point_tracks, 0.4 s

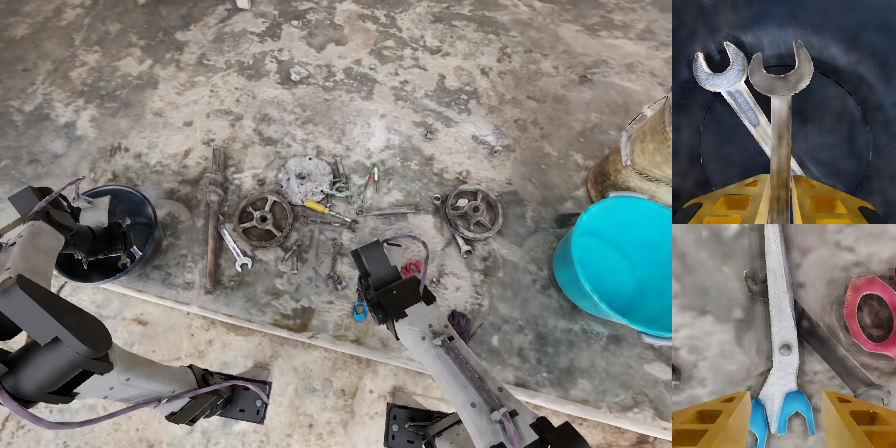R 95 141 697, 3 9 100, 99 13 -5, 35. L -506 45 735, -8 12 99, 97 -22 11, 10. Camera 753, 0 -35 -94
0: (385.0, 294.0, 0.577)
1: (366.3, 285.2, 0.698)
2: (390.7, 288.7, 0.695)
10: (85.1, 239.5, 0.616)
11: (128.1, 241.6, 0.736)
12: (115.0, 244.5, 0.733)

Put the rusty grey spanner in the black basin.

0: (385.0, 293.9, 0.577)
1: (366.3, 285.1, 0.698)
2: (390.6, 288.6, 0.695)
10: (88.6, 241.8, 0.630)
11: (129.9, 244.2, 0.750)
12: (121.4, 246.1, 0.748)
